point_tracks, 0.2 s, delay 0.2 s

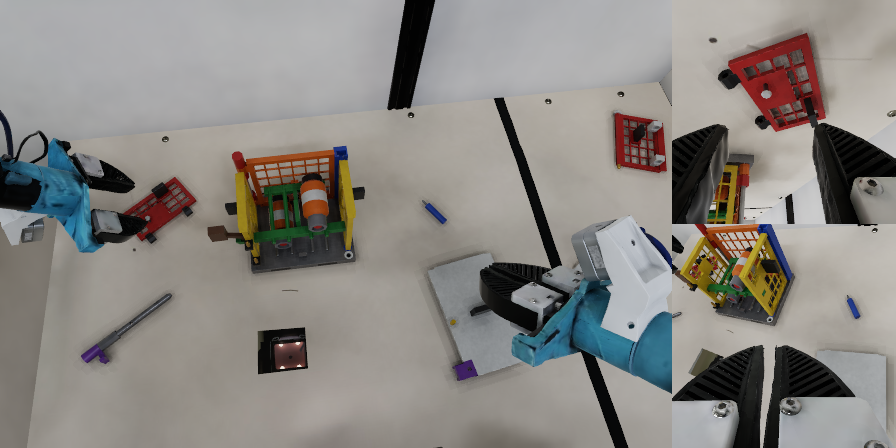R 172 59 502, -57 -26 78, 82 -29 50, 6. L -305 -29 692, 41 9 91, -44 -85 28, 52. Camera 686, 0 -42 -91
0: (610.3, 326.6, 0.408)
1: (487.9, 282.7, 0.496)
2: (503.6, 274.1, 0.509)
10: (52.9, 192.0, 0.583)
11: (123.0, 184.5, 0.702)
12: (138.1, 225.2, 0.682)

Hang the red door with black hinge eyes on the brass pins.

0: (610.4, 326.6, 0.408)
1: (488.4, 282.4, 0.496)
2: (503.4, 274.3, 0.508)
10: (39.9, 198.4, 0.594)
11: (113.6, 182.4, 0.709)
12: (135.8, 217.0, 0.685)
